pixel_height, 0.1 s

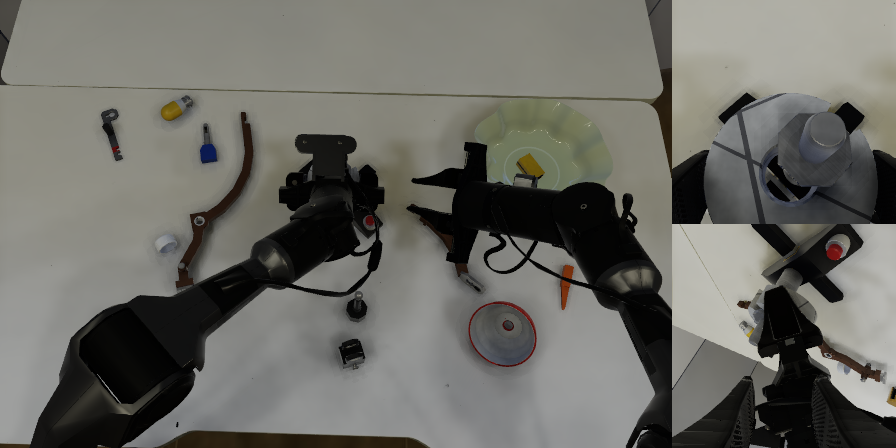R 112 677 315, -65 63 43, -15 45 -88, 27. L -4 775 384, 2 76 64, 100 -2 -2, 78. Camera 863, 0 93 38, 100 0 0

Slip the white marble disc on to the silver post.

R423196186500500500501 L339179084499499500458
